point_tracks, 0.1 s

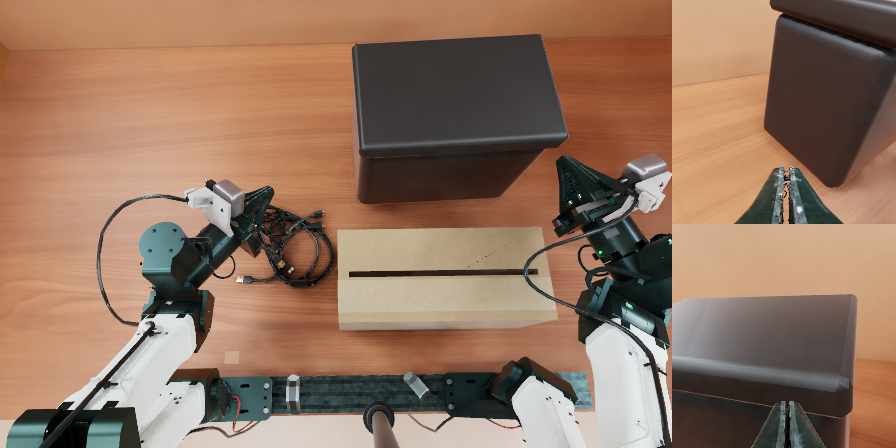R 323 -83 572, -37 -87 33, 93 -31 23, 0. L -112 -48 656, 62 -69 36, 78 53 -34, 0. Camera 785, -2 -32 -95
0: (616.0, 240.1, 0.533)
1: (559.8, 166.7, 0.570)
2: (571.2, 162.8, 0.575)
10: (212.5, 247.5, 0.613)
11: (271.4, 197.5, 0.653)
12: (262.4, 191.3, 0.660)

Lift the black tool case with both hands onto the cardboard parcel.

0: (646.8, 216.5, 0.520)
1: (580.6, 146.2, 0.550)
2: (591.5, 140.4, 0.554)
10: (215.4, 223.6, 0.613)
11: (281.9, 181.9, 0.643)
12: (274.1, 174.0, 0.649)
